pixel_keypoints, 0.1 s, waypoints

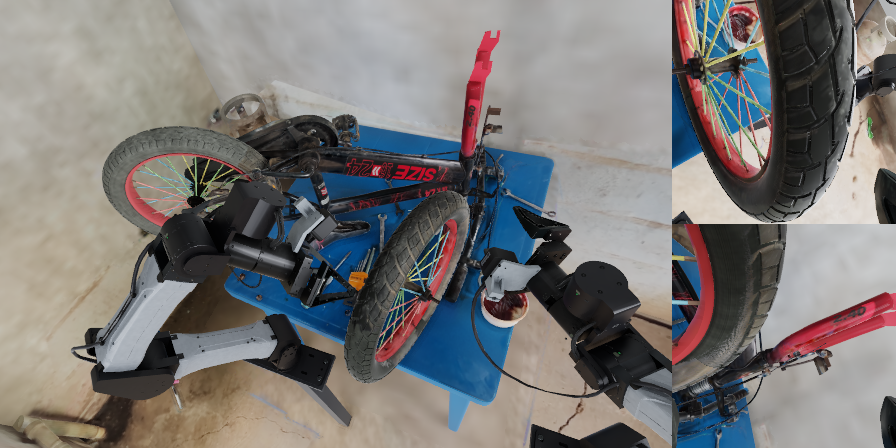R 293 19 646, -32 -67 67, 23 -74 -63, 98. L -2 89 620, 83 32 45, 37 27 -89, 98. Camera 960, -18 -58 -79

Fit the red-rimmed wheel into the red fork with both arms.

R711592506643544498675473488 L434552492515606481491563487
